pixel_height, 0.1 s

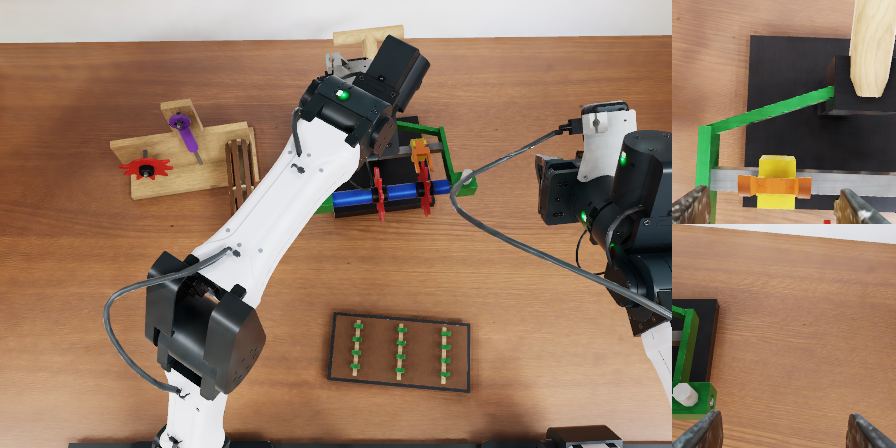R 262 608 324, -8 59 80, 99 -1 10, 46. L 9 689 410, -6 87 48, 99 0 13, 47. Camera 881, -2 93 37, 100 2 0

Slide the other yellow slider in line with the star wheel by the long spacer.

R561164269498500500501 L352136182496502500499
